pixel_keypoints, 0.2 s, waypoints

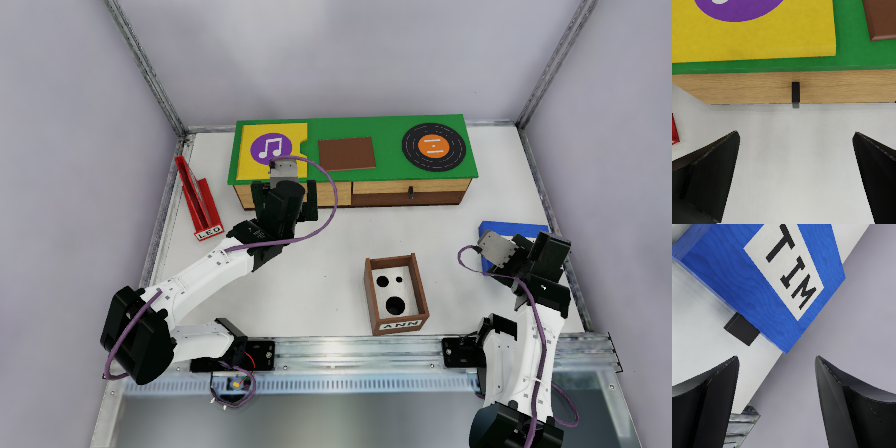R 459 100 896, 23 -19 95, 50 -82 -29, 61. L -115 -60 917, -2 -58 81, 100 -2 1, 91. Camera 956, -2 -50 -87

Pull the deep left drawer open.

R707591504688584501704545501 L449508502476465503431465502
